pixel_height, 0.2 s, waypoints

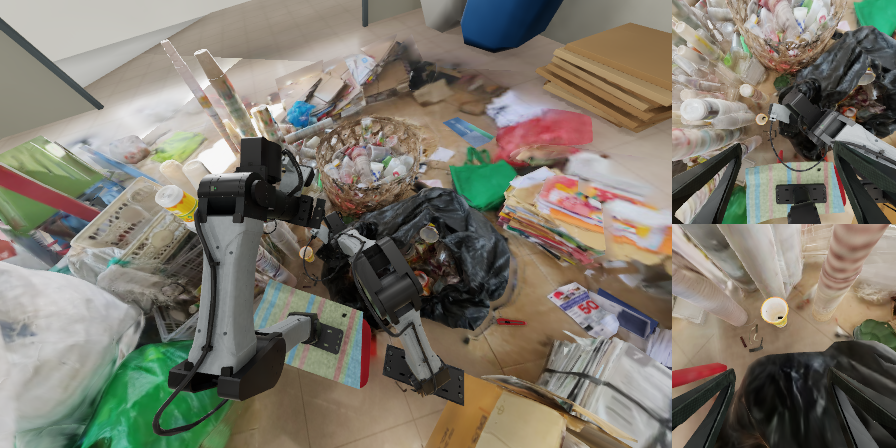R -150 748 306, -53 83 18, 50 14 85, 94. L -141 406 274, 14 89 44, 95 1 -31, 98. Camera 966, -12 87 49, 99 14 0

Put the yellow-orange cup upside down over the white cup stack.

R318251172514481507499
